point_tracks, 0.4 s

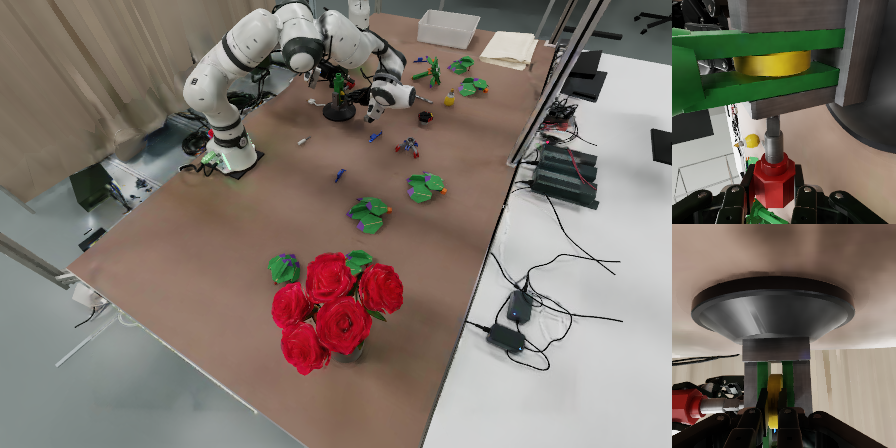R 37 -577 1399, -73 -26 63, -62 63 -46, 12. L 68 -658 1452, 88 44 16, -32 33 89, 33. Camera 866, -3 -60 -80
0: (365.0, 96.9, 1.324)
1: (346.3, 95.3, 1.407)
2: (341.9, 98.5, 1.392)
10: (327.8, 71.1, 1.433)
11: (348.4, 88.3, 1.475)
12: (352.5, 80.1, 1.429)

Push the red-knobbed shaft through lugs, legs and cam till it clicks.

0: (365.1, 96.5, 1.324)
1: (345.6, 95.4, 1.404)
2: (342.9, 97.4, 1.395)
10: (324.3, 73.2, 1.422)
11: (346.1, 88.6, 1.447)
12: (347.6, 85.5, 1.429)
